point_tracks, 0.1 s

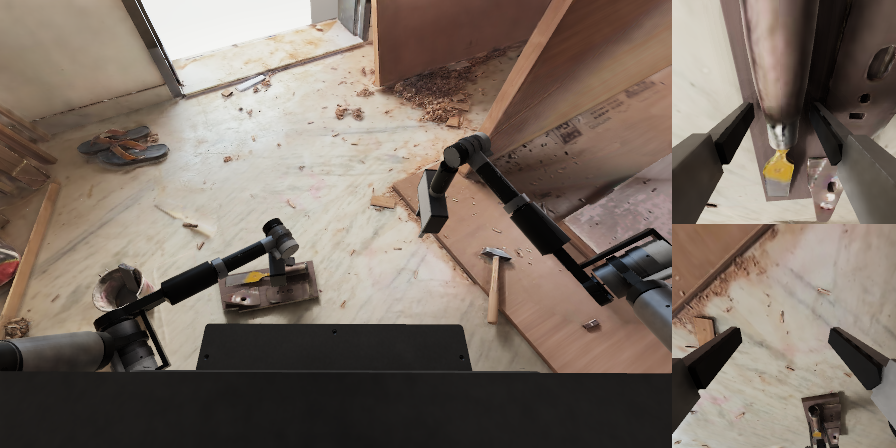R 256 -1 886, -1 50 86, -5 86 -50, 69. L -192 162 967, -12 53 84, 18 85 -50, 44. Base. Camera 954, 1 -51 -86
0: (431.6, 201.3, 0.782)
1: (418.7, 211.6, 0.908)
2: (421.4, 236.7, 0.863)
10: (276.5, 257.3, 0.866)
11: (279.0, 281.9, 0.951)
12: (277.5, 264.1, 0.983)
base: (0.000, 0.000, 0.000)

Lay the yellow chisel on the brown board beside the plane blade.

0: (431.7, 201.3, 0.782)
1: (418.8, 211.8, 0.908)
2: (421.5, 236.5, 0.864)
10: (274.2, 250.8, 0.830)
11: (277.1, 276.9, 0.915)
12: (275.8, 258.5, 0.948)
